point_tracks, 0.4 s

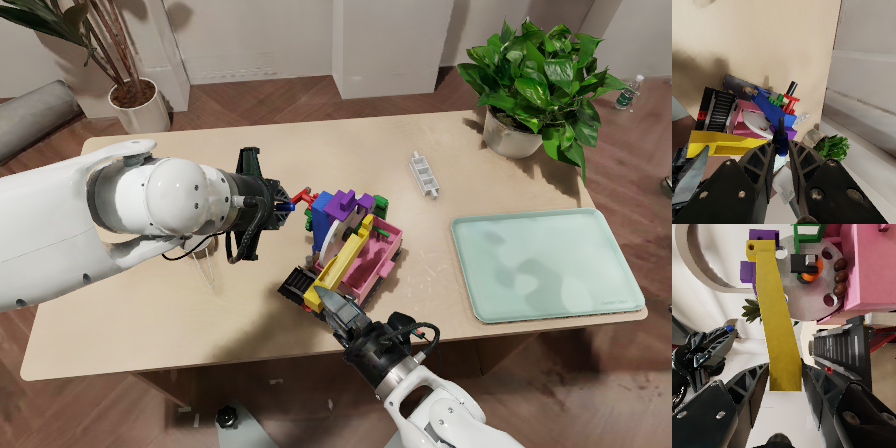R -25 123 697, -66 -63 41, 0 54 84, 33. L -74 -26 655, 42 -1 91, 1 -100 -2, 12. Camera 816, 0 -53 -85
0: (372.6, 357.7, 0.648)
1: (319.8, 294.2, 0.675)
2: (320.9, 307.3, 0.719)
10: (236.7, 204.5, 0.546)
11: (286.9, 196.2, 0.655)
12: (286.7, 217.5, 0.656)

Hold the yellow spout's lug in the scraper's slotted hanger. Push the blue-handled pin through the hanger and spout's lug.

0: (372.3, 357.7, 0.647)
1: (319.9, 298.5, 0.688)
2: (320.3, 303.4, 0.705)
10: (275.9, 202.2, 0.550)
11: (323.2, 198.4, 0.656)
12: (321.8, 211.6, 0.657)
